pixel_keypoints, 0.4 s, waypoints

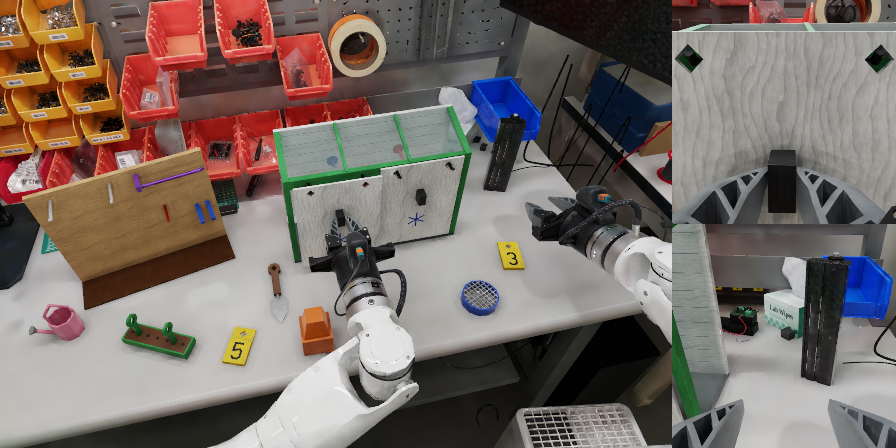R 385 -32 867, -25 -43 87, 96 -22 17, 46. L 10 -4 857, -20 -70 68, 98 -16 11, 14. Camera 774, -3 -69 -73

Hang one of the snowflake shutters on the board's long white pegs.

R750517500690480501718470500 L497584454490507464479509466
